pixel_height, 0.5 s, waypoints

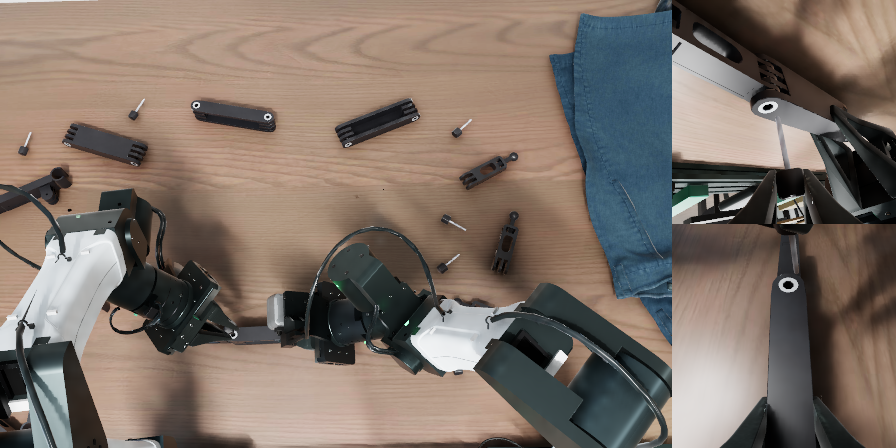R -85 878 158, -81 59 -3, -4 -1 100, 19. L -159 826 153, 57 80 -19, 59 -24 77, 13. Camera 907, -2 94 34, 100 2 0

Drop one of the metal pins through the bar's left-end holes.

R287333030500499501488 L225332076499502489496
